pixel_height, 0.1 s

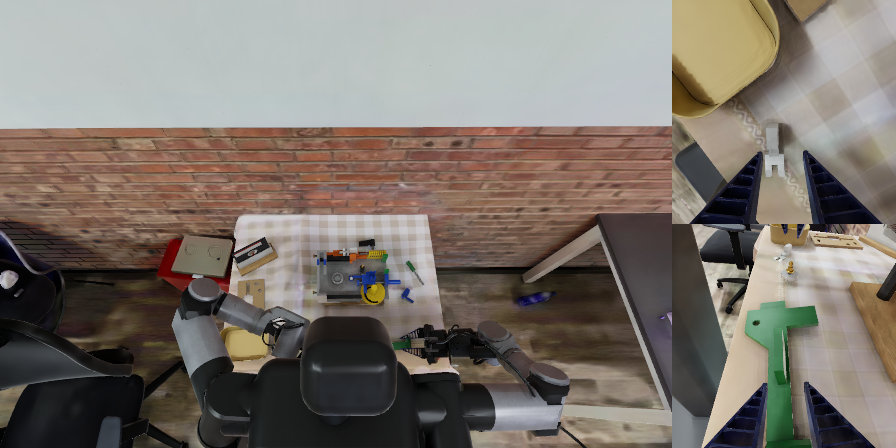R 231 1228 155, -90 43 2, -4 -12 99, 32. L -174 1236 168, -24 96 13, 52 1 86, 35. Camera 1296, 0 89 45, 100 0 0

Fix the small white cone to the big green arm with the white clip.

R403345063503499499501 L285340060500500500499
